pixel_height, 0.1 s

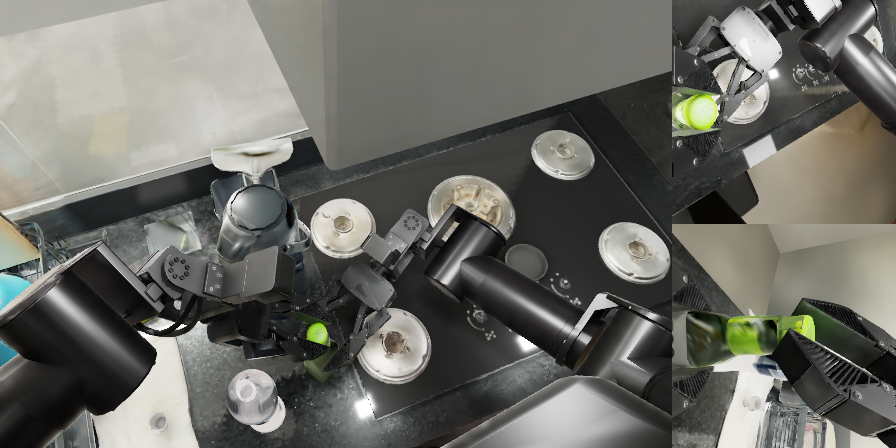R -31 756 178, -62 30 -72, -76 1 65, 47. L -24 653 182, 66 75 -2, -3 0 -100, 31. Camera 861, 0 88 48, 100 0 0

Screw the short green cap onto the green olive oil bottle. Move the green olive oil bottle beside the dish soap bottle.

R321351107501499500539 L318334212500500499469
